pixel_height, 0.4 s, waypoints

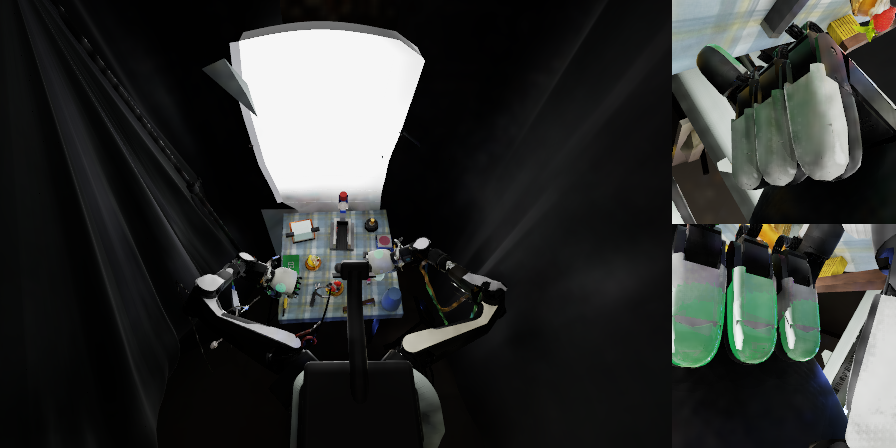R 179 1177 542, 2 96 -26, 100 -1 5, 15, tips 50 97 67, 58 65 76, 27 85 -5, 45 78 -12, 57 80 -32. L -206 1212 447, -6 85 -52, 99 1 -10, 22, tips 37 -98 72, 40 -53 78, 18 -76 6, 34 -76 -8, 48 -75 -21. Camera 1256, 0 84 55, 100 0 0

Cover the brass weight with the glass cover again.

R378236148502550501485 L285296044500500500506t500500500i500500500
